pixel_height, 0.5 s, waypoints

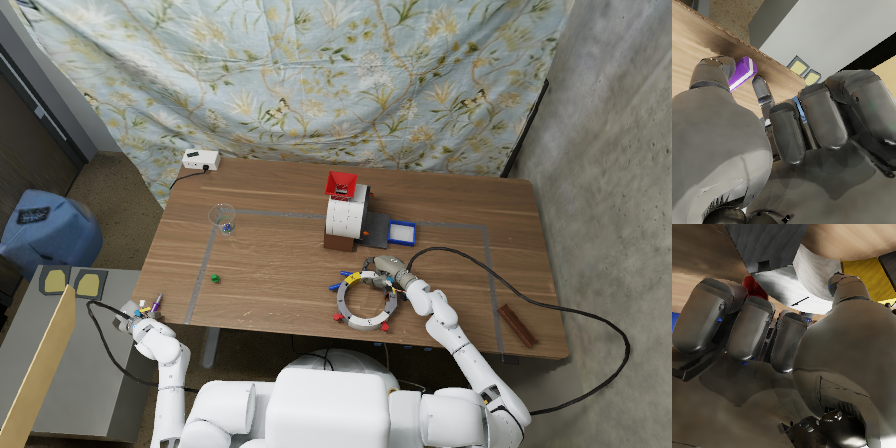R 117 1294 613, -50 86 1, 1 1 -100, 21, tips -34 -156 233, -32 -188 233, -9 -152 134, 12 -153 130, 32 -157 124. L -603 1309 474, 3 99 15, -98 -1 22, 23, tips -53 152 226, -52 184 227, -23 155 127, -2 156 126, 18 164 119. Camera 1329, 1 84 54, 100 -1 0

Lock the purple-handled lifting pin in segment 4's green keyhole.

R365276035500500500479t500500500m500500500 L152315011500500499503t500501500i500500500m500500500
